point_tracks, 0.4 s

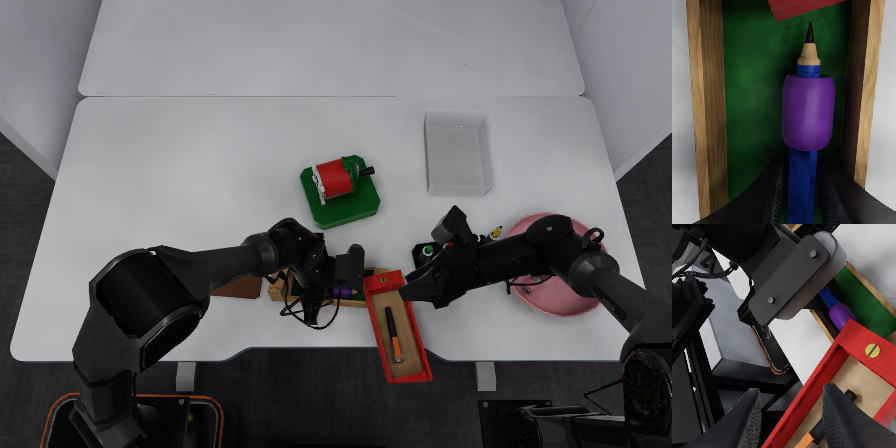R 119 98 741, -78 32 53, 42 -35 84, 33. L -26 123 884, 13 41 90, -7 91 -41, 19. Camera 876, 0 -41 -91
0: (482.7, 265.3, 0.677)
1: (405.7, 293.9, 0.719)
2: (415.5, 278.5, 0.763)
10: (310.5, 268.1, 0.776)
11: (321.2, 298.9, 0.876)
12: (323.0, 279.1, 0.892)

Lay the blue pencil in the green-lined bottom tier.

0: (489.4, 261.8, 0.675)
1: (412.3, 289.1, 0.722)
2: (423.0, 273.8, 0.765)
10: (309.4, 261.3, 0.748)
11: (320.4, 294.1, 0.848)
12: (322.2, 274.0, 0.863)
